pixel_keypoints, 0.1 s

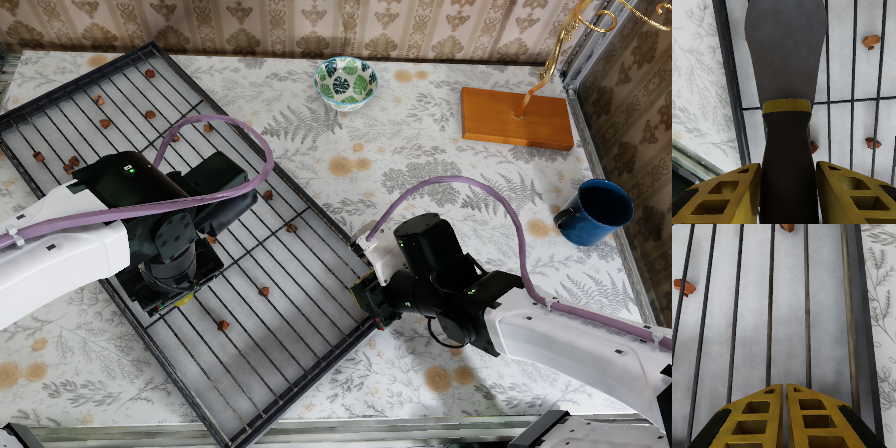R 37 95 727, -57 5 82, 70 -49 52, 0. L -203 78 611, -24 36 90, 77 -49 40, 30. Camera 727, 7 -47 -88

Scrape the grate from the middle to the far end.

R584610510525613512534602512 L325512543340552526326563546
